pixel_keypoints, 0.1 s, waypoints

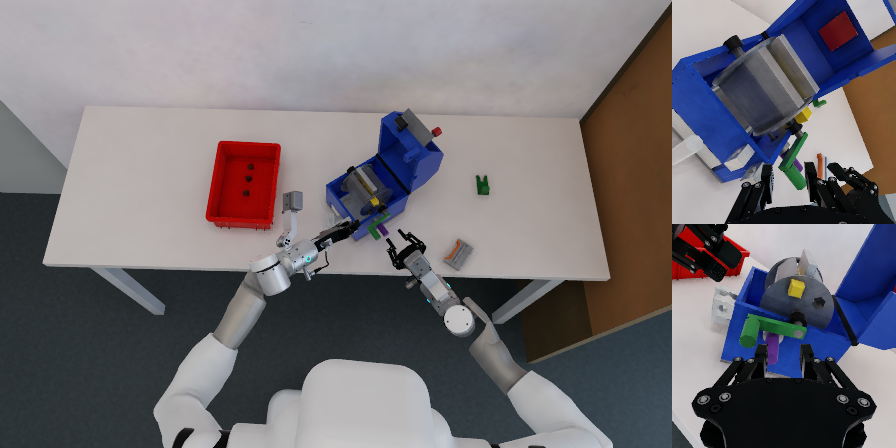R 148 35 1240, -49 -70 52, 77 -63 -12, 29. L 36 2 1226, 68 -39 62, 63 -10 -77, 30. Camera 1267, 1 -40 -92

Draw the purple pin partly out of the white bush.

R584578522547534522564514522 L485538492524505496514517496
